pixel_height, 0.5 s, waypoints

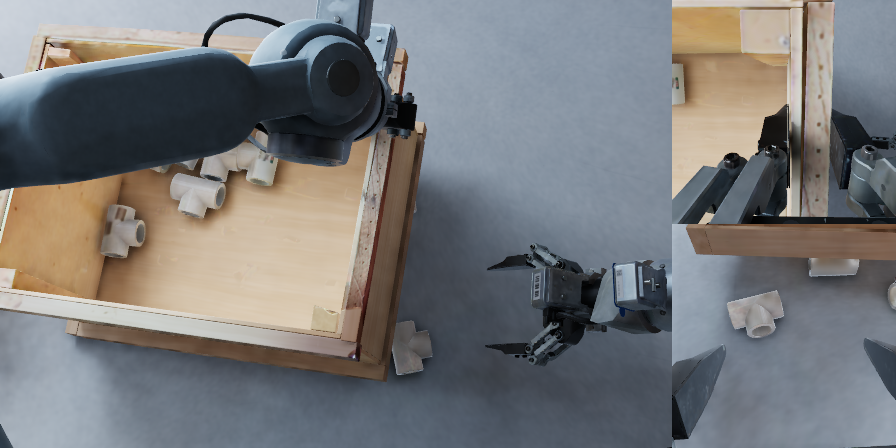R 179 1216 175, -72 69 4, 6 0 100, 89. L 53 1027 336, 24 95 20, 97 -21 -15, 20. Camera 1330, 0 98 22, 100 0 0

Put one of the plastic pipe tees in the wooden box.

R490308114500500500499 L372117321500500495480
